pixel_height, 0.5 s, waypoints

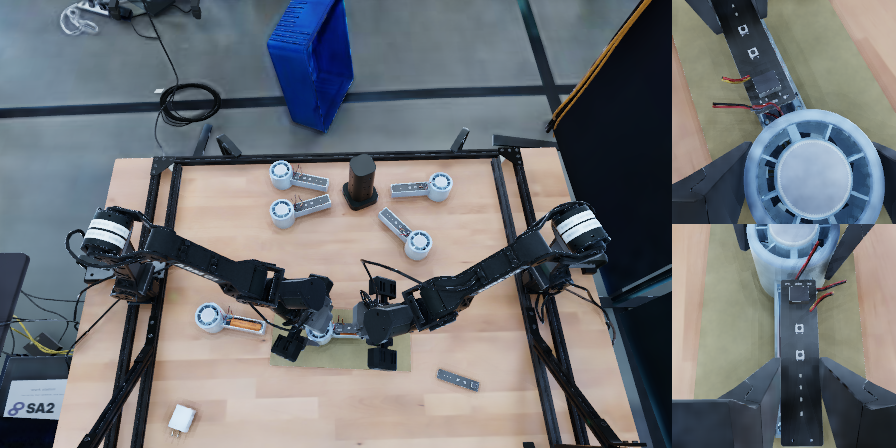R 52 973 204, -56 83 3, 5 0 100, 19. L -38 990 203, 52 82 -23, -43 1 -90, 59. Camera 1035, 0 91 42, 100 0 0

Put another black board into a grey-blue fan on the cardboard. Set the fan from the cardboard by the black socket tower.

R360329059501500500487 L321330045500500500485
